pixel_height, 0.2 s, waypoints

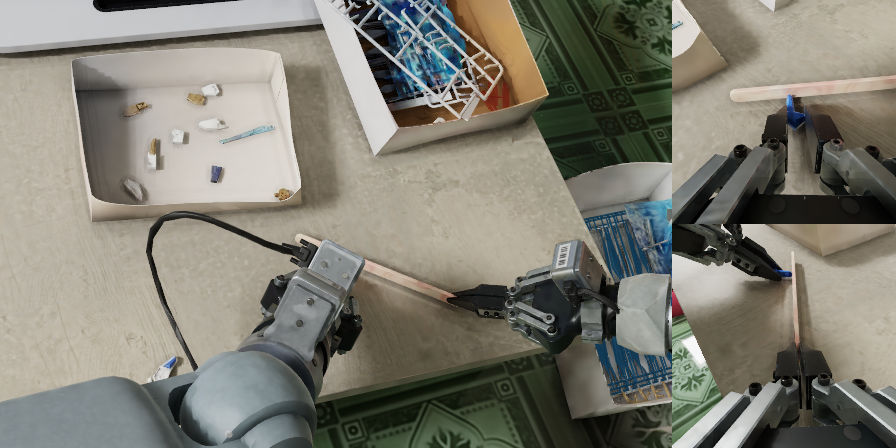R 314 840 460, -83 50 24, 28 0 96, 3. L 190 843 476, 34 56 75, 91 0 -41, 14. Camera 855, 19 83 53, 98 -22 0

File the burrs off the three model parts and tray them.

R457299015500500500497 L336270015501499499486
